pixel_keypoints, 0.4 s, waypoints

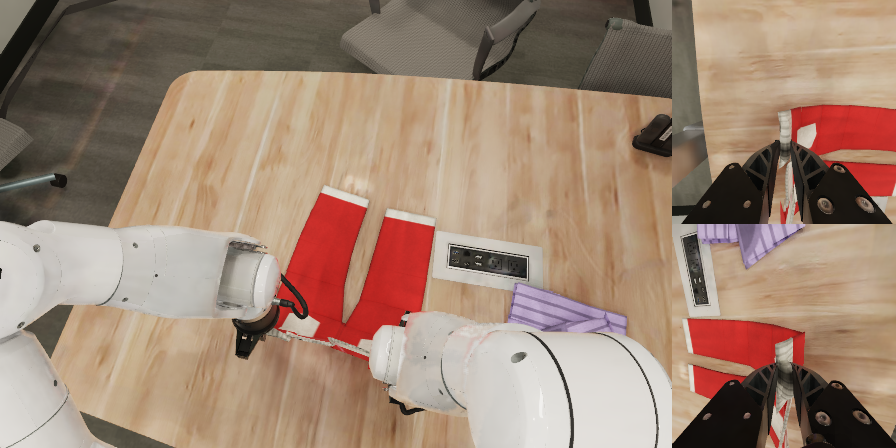R 108 234 896, 5 24 97, -21 95 -22, 14. L -127 187 897, 1 45 89, 22 -87 44, 10. Camera 1054, 0 -46 -89

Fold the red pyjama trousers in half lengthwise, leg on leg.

R562712515559703511556720514 L417647512429667508426683513
